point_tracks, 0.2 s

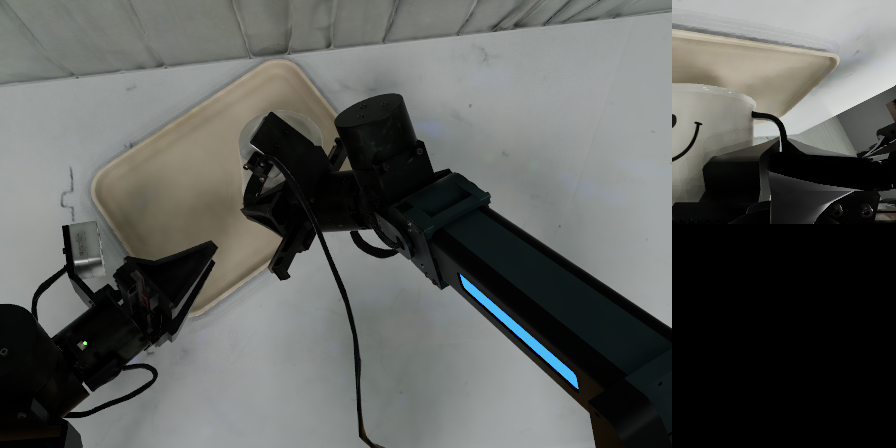R -86 -14 684, -83 6 56, -35 72 -60, 7. L -122 35 608, 68 -59 44, -21 41 89, 37. Camera 759, 0 -27 -96
0: (350.0, 202.0, 0.617)
1: (259.4, 201.5, 0.692)
2: (248.3, 220.0, 0.676)
10: (97.3, 347.8, 0.556)
11: (204.3, 271.7, 0.633)
12: (206.3, 249.5, 0.583)

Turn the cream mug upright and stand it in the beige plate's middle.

0: (348.9, 188.5, 0.589)
1: (250.0, 194.2, 0.659)
2: (240.4, 205.6, 0.644)
10: (99.3, 349.4, 0.555)
11: (202.7, 269.1, 0.633)
12: (207.2, 249.6, 0.581)
